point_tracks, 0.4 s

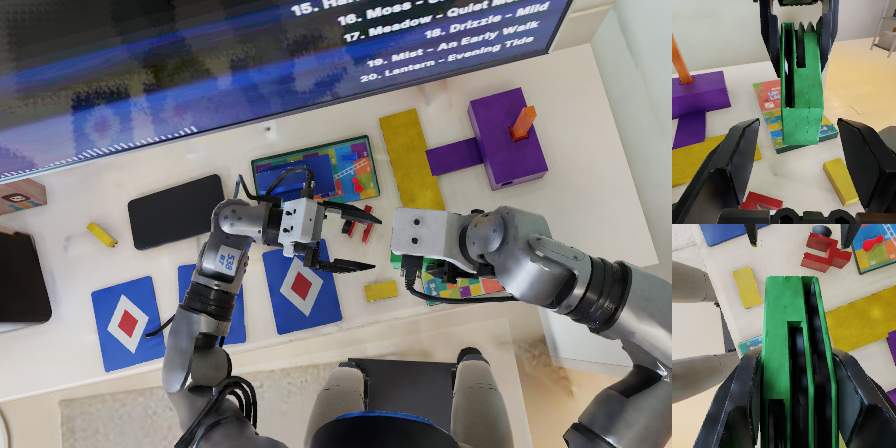R 119 35 739, -32 14 94, 13 -97 19, 34. L 42 24 760, 99 16 1, -16 97 -18, 53. Camera 850, -12 -18 -98
0: (487.8, 241.6, 0.627)
1: (431.2, 274.7, 0.734)
2: (435.6, 231.1, 0.744)
10: (275.1, 227.6, 0.759)
11: (365.1, 271.7, 0.753)
12: (373.7, 215.1, 0.767)

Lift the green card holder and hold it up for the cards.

0: (490.6, 239.7, 0.625)
1: (434.8, 257.3, 0.736)
2: (436.7, 241.2, 0.739)
10: (274.8, 227.6, 0.759)
11: (364.9, 271.6, 0.753)
12: (373.4, 214.3, 0.767)
